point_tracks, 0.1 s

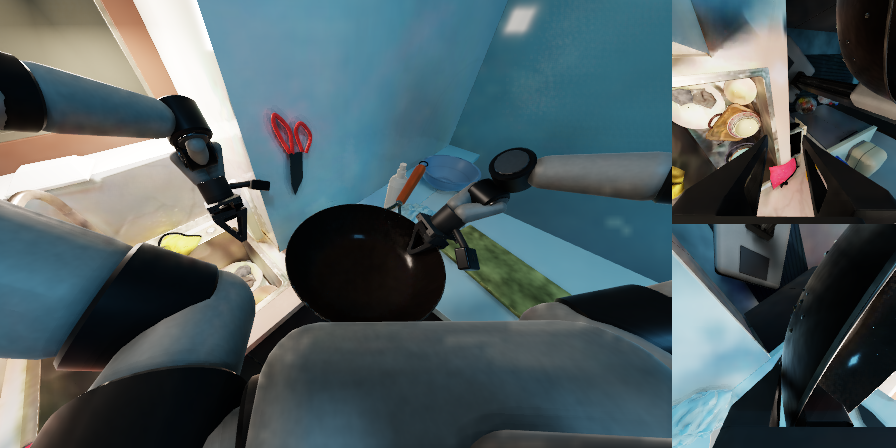R 189 65 497, -48 67 57, -84 -17 -51, 7. L -226 25 474, 27 87 40, 58 18 -79, 41. Base. Camera 591, 0 -70 -72
0: (451.8, 217.0, 0.429)
1: (416.1, 251.1, 0.503)
2: (409.1, 249.9, 0.490)
10: (213.9, 186.2, 0.426)
11: (242.9, 237.7, 0.450)
12: (237.5, 231.8, 0.498)
base: (0.000, 0.000, 0.000)

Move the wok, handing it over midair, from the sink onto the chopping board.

0: (465.9, 215.8, 0.426)
1: (426.8, 249.0, 0.502)
2: (421.4, 247.7, 0.493)
10: (209.6, 189.7, 0.430)
11: (236.5, 241.5, 0.453)
12: (232.2, 234.8, 0.502)
